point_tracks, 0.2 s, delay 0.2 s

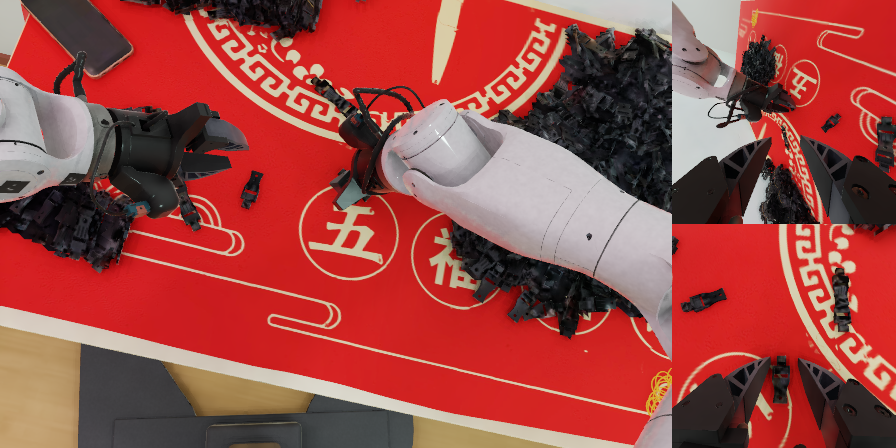R 24 -70 892, -39 -1 92, 67 -69 28, 37. L -123 -82 715, 66 -2 75, -67 44 60, 46. Camera 846, 13 -27 -96
0: (391.3, 169.7, 0.781)
1: (339.3, 189.2, 0.884)
2: (365.2, 162.9, 0.900)
10: (138.2, 145.9, 0.625)
11: (215.2, 167.8, 0.735)
12: (247.5, 138.8, 0.695)

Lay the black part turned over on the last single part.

0: (390.9, 171.5, 0.783)
1: (339.0, 191.3, 0.886)
2: (365.1, 164.6, 0.902)
10: (138.1, 146.0, 0.625)
11: (214.7, 168.2, 0.736)
12: (247.7, 138.5, 0.695)
